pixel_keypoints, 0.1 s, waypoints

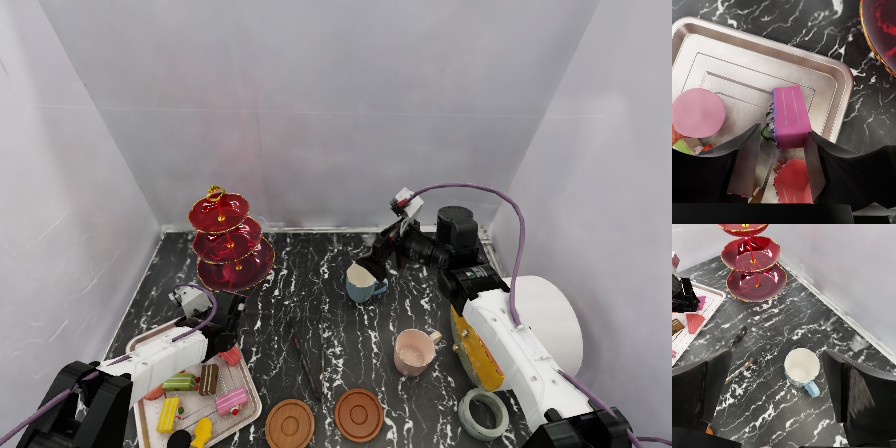R 81 45 721, -77 -27 58, 61 -56 56, 94. L -338 276 854, -62 3 78, 66 -52 55, 41. Camera 857, 0 -70 -71

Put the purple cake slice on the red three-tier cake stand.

R588558500521556497552507502 L384671476373649468365656494
